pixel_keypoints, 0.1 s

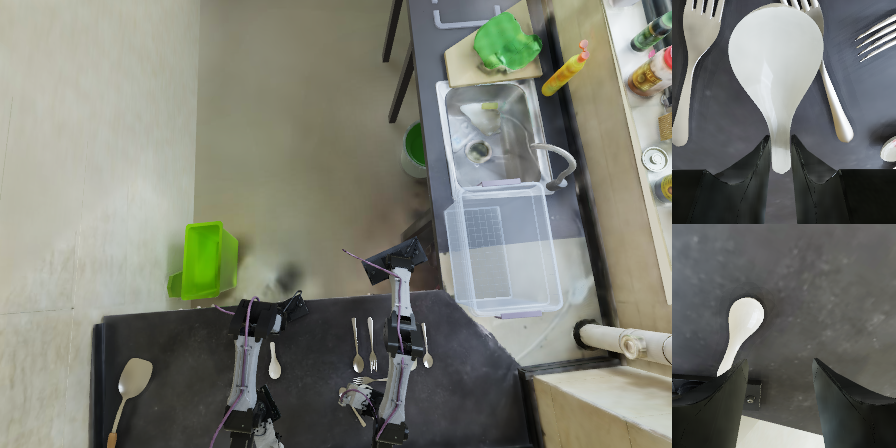R -233 533 1141, 11 35 93, -86 51 -9, 49. L 155 573 1213, -12 7 99, 34 -93 10, 15. Camera 1348, 0 -17 -99

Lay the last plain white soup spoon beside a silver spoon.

R412762500436746500415766500 L556786490547759491545768491
